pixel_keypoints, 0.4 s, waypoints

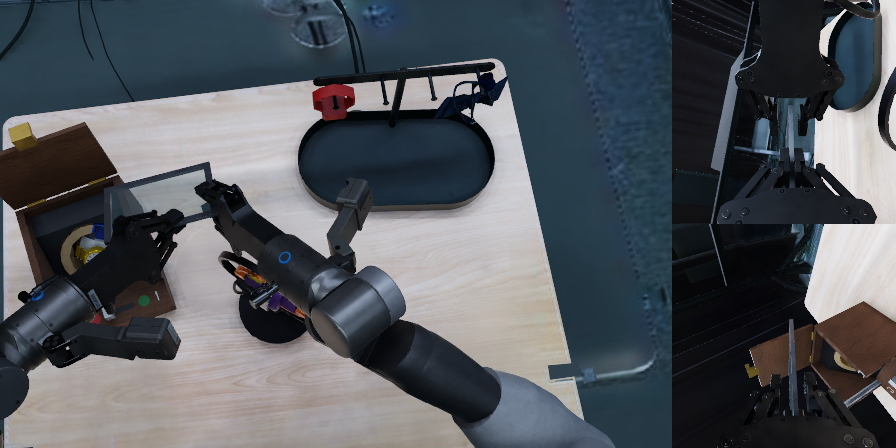R -148 -29 908, -65 -44 62, 15 72 67, 22. L -182 -5 892, 64 -60 49, 14 72 68, 4. Camera 1121, 0 -30 -95

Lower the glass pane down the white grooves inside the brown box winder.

R443534497376442495386486499 L260594500345503497340485501
